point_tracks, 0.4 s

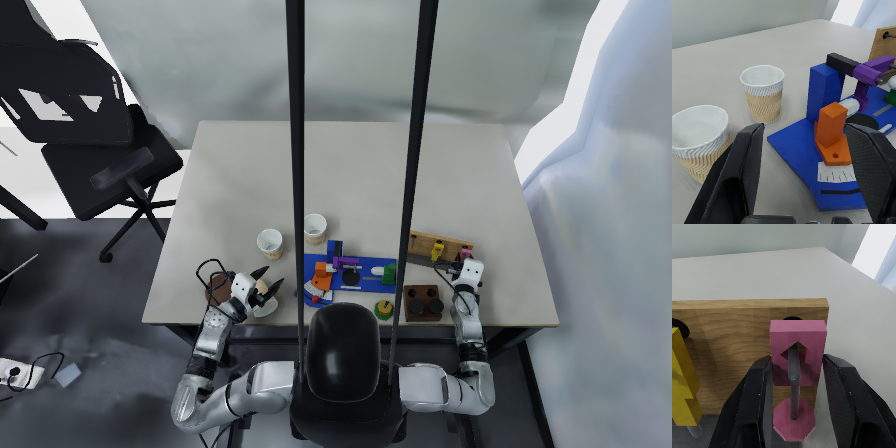R 348 91 1063, 23 -73 64, 97 19 -13, 24. L -157 129 982, 65 -56 52, 76 55 -35, 47. Camera 1061, -2 -51 -86
0: (462.9, 294.8, 0.986)
1: (455.6, 255.8, 1.066)
2: (472.2, 259.1, 1.060)
10: (236.2, 307.4, 0.919)
11: (282.8, 283.5, 0.970)
12: (264.2, 267.6, 0.993)

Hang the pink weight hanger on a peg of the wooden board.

0: (462.0, 294.9, 0.988)
1: (456.8, 256.3, 1.067)
2: (469.1, 258.7, 1.063)
10: (238.9, 308.1, 0.921)
11: (285.2, 284.2, 0.973)
12: (266.1, 267.5, 0.993)
